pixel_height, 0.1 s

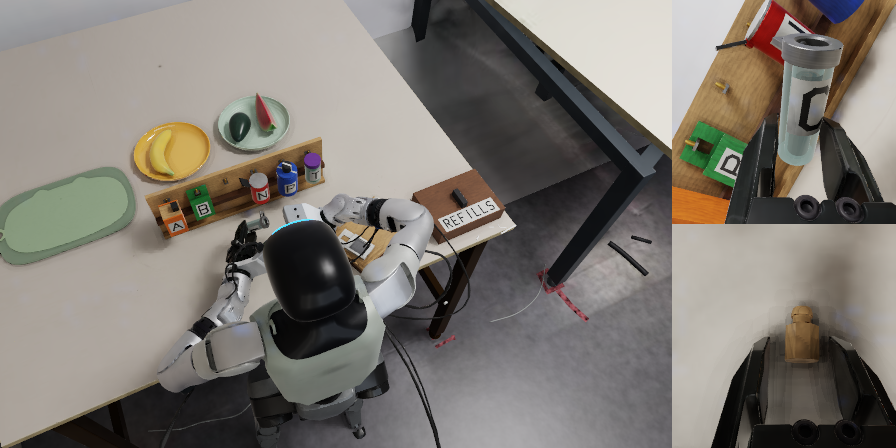R -104 1085 619, -74 62 -26, -32 1 95, 36. L -193 1015 635, 5 7 100, 50 86 -9, 24. Camera 1104, 0 84 54, 100 -1 0

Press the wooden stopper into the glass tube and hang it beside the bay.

R289250014501501499496 L248228089500500500476
